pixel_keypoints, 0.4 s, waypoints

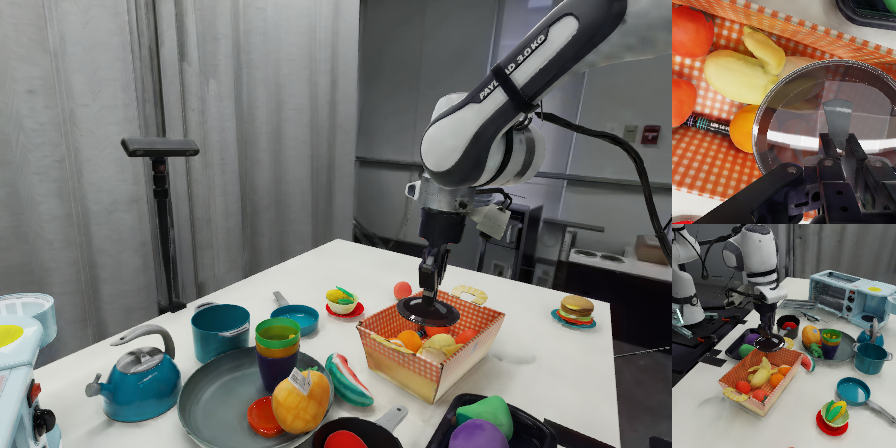R 165 134 686, -9 96 25, -45 18 -87, 11. Camera 477, 4 -96 -27

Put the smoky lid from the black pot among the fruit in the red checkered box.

R618497639611579627610585645
